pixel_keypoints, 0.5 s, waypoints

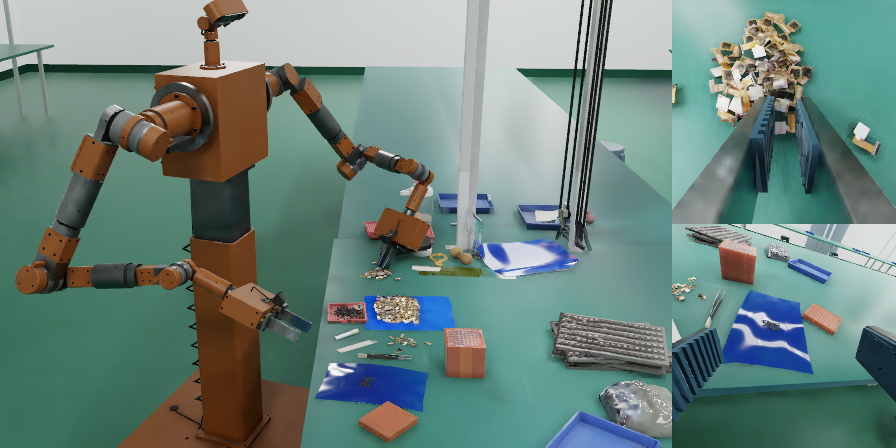R -80 229 1587, 88 44 -16, -21 6 -98, 88. L 142 118 2175, -45 89 -6, -62 -26 74, 13. Camera 875, 0 -94 -34

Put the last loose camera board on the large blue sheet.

L566492497546543495551547498
